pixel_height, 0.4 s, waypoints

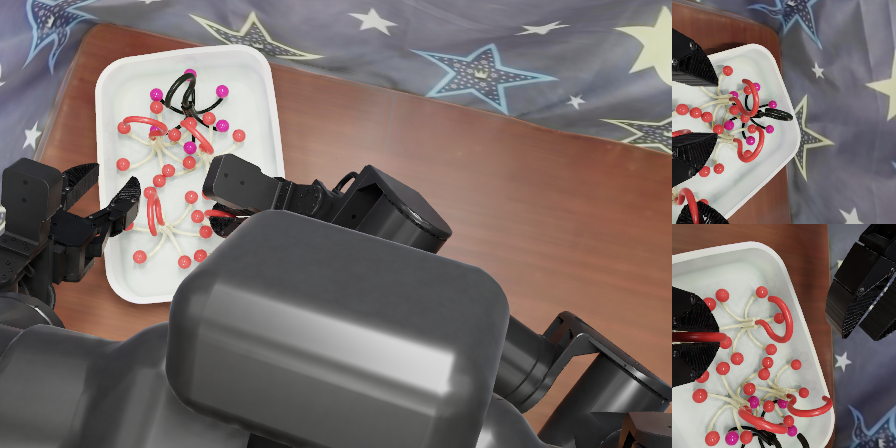R -145 1047 247, -62 76 19, 29 0 96, 8. L -273 977 272, 25 67 70, 94 0 -34, 42. Camera 1179, 0 98 22, 100 0 0

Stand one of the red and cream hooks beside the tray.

R214199220500500500492 L111183202500500500500
